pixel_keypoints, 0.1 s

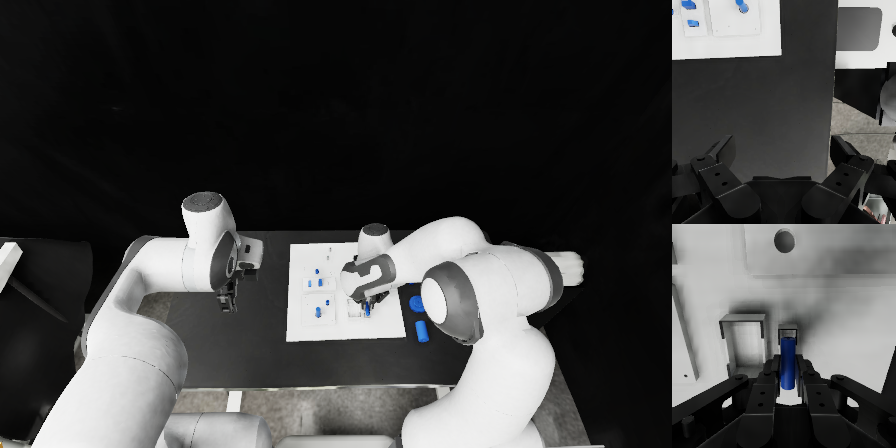R 103 266 1145, -1 77 64, 100 -3 4, 13. L -251 175 878, -3 66 75, 1 75 -66, 85. Camera 1093, 2 -65 -76

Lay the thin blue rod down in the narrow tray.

R534585499528620500534621500
